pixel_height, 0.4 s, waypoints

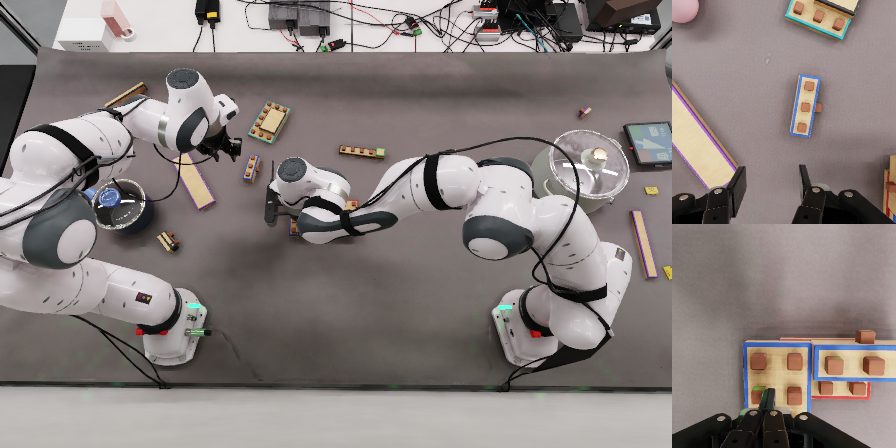R -114 1154 416, -1 100 -3, 0 3 100, 0. L -347 1043 594, -1 100 0, 100 1 -2, 49. Camera 1214, -1 94 34, 100 1 0

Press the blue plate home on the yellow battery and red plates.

R303225052503501499499 L225158171500500500499
